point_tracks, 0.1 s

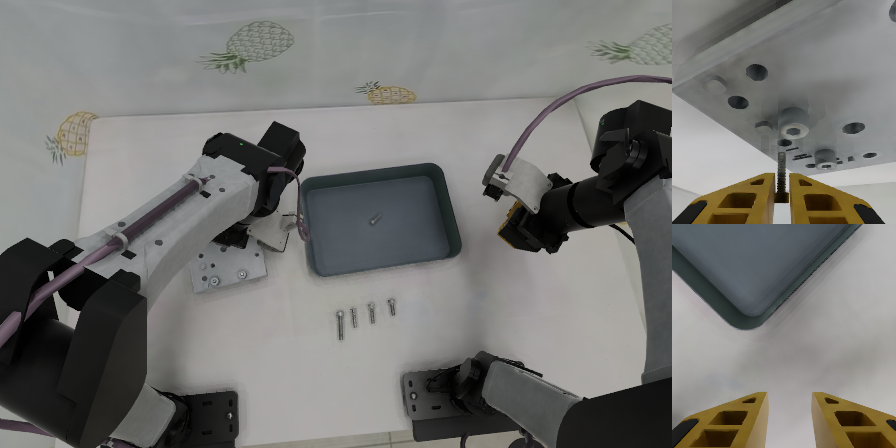R 260 -2 598, -26 16 95, 57 -77 28, 21. L -189 -3 656, -49 18 85, -21 92 -32, 6. Camera 702, 4 -31 -95
0: (578.3, 206.4, 0.484)
1: (504.8, 233.2, 0.592)
2: (517.0, 212.1, 0.604)
10: (241.4, 206.6, 0.553)
11: (217.5, 229.7, 0.652)
12: (222.3, 215.2, 0.660)

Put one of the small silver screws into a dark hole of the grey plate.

0: (578.4, 206.5, 0.484)
1: (504.8, 233.2, 0.592)
2: (517.0, 212.1, 0.604)
10: (241.8, 208.0, 0.556)
11: (218.1, 229.7, 0.655)
12: (221.8, 218.4, 0.661)
